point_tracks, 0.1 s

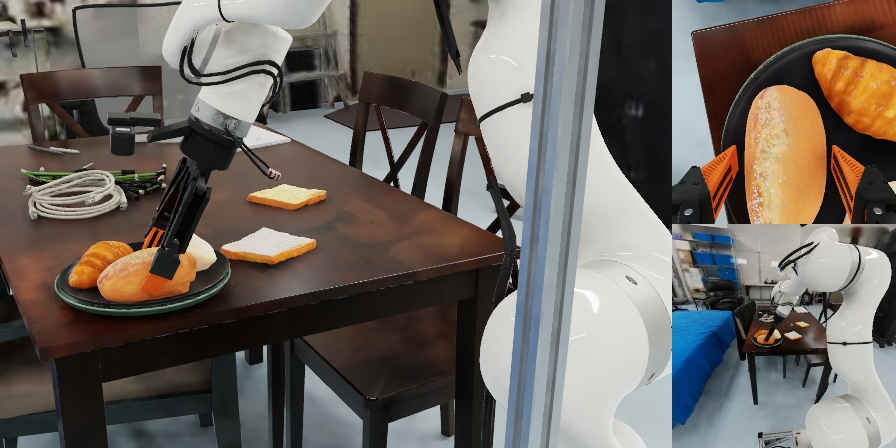R -270 71 1221, -45 87 20, -26 -34 90, 90. Camera 508, 0 -95 -32
0: (183.8, 200.3, 1.197)
1: (151.9, 288.7, 1.171)
2: (147.2, 258.6, 1.270)

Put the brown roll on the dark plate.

0: (185.2, 187.6, 1.192)
1: (153.3, 276.1, 1.166)
2: (148.3, 246.7, 1.266)
